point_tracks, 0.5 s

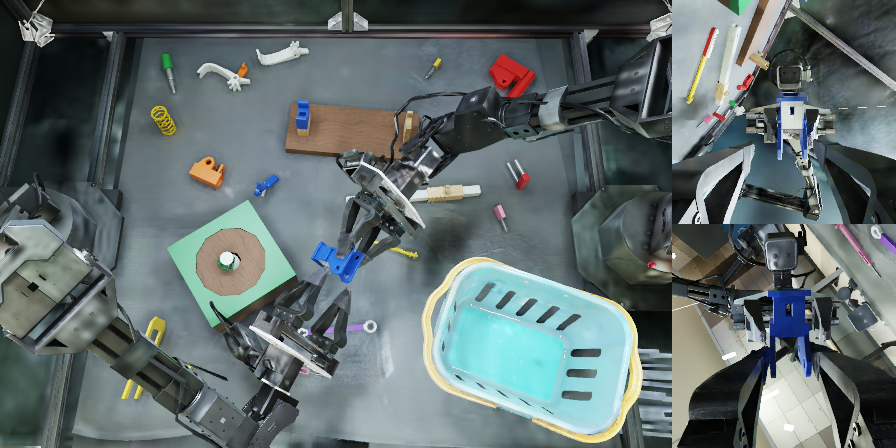R 18 44 730, -64 76 -8, 51 50 70, 28. L -4 83 728, 45 -84 30, -49 -52 -70, 52. Camera 862, -2 -32 -95
0: (404.9, 189.4, 0.739)
1: (340.0, 248.2, 0.713)
2: (357.4, 264.3, 0.747)
10: (291.2, 367.5, 0.692)
11: (319.6, 273.7, 0.703)
12: (346.1, 296.9, 0.753)

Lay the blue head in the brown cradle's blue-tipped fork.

0: (405.0, 189.5, 0.739)
1: (345.3, 253.0, 0.723)
2: (352.5, 259.7, 0.737)
10: (296.4, 356.1, 0.691)
11: (325.0, 262.7, 0.703)
12: (351.1, 286.7, 0.752)
